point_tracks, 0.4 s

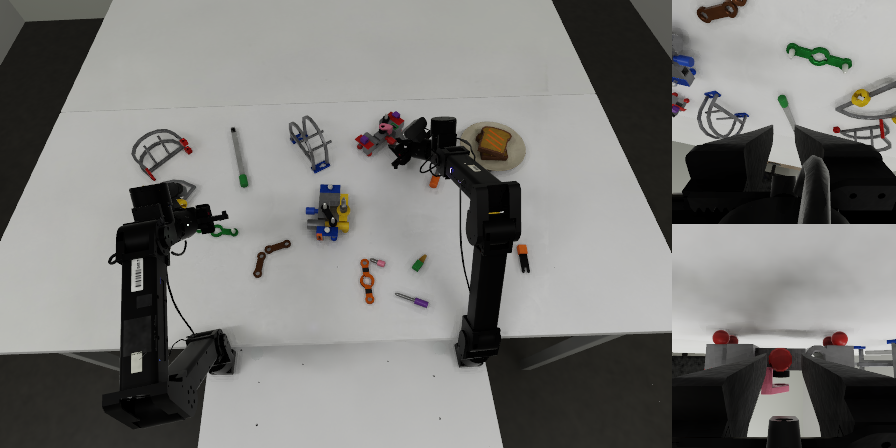R 173 -234 1126, -60 -29 75, -71 63 -32, 31. L -292 -16 858, 14 -20 97, -98 14 17, 21. Camera 908, -2 -49 -87
0: (426.7, 150.3, 1.036)
1: (400.7, 139.3, 1.134)
2: (389.3, 148.9, 1.118)
10: (175.8, 228.0, 0.741)
11: (196.4, 218.2, 0.861)
12: (213.3, 215.5, 0.854)

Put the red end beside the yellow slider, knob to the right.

0: (424.1, 149.1, 1.043)
1: (398.4, 138.5, 1.140)
2: (387.9, 147.0, 1.126)
10: (175.9, 228.0, 0.741)
11: (196.4, 218.2, 0.861)
12: (213.4, 215.5, 0.854)
